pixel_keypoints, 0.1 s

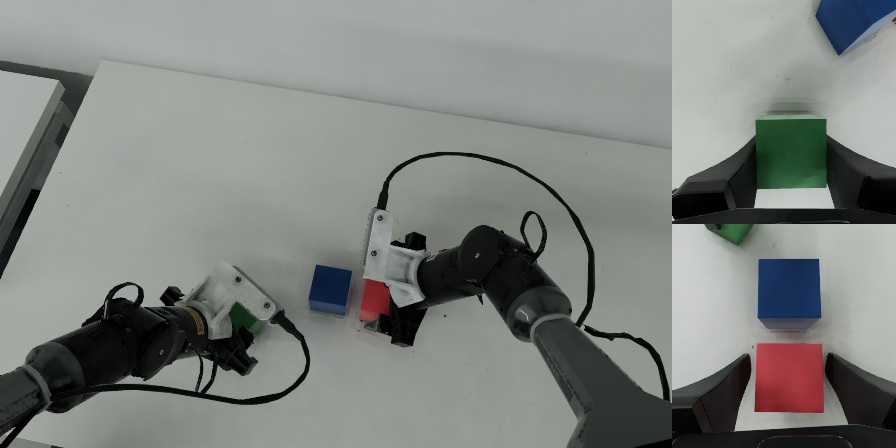R 61 101 741, -46 28 84, 19 -90 40, 73. L -139 137 729, 23 14 96, 75 60 -27, 48. Camera 750, 0 -41 -91

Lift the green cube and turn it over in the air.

R605583486542669483555554492 L349655480402661489389643474
